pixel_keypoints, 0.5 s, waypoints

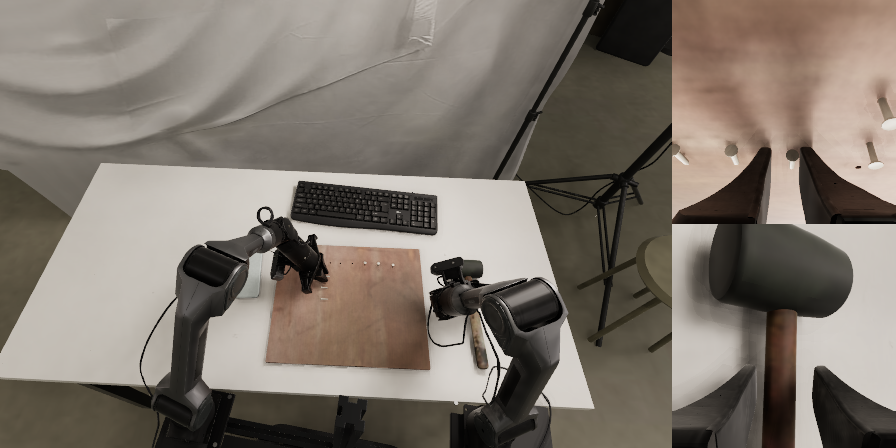R 348 174 985, 52 4 85, 82 -28 -49, 32. L -36 138 1019, 45 54 71, 6 -81 58, 16. Camera 946, 1 -56 -83

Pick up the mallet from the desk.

R621605513621600514643594511 L462539493486562493485581493
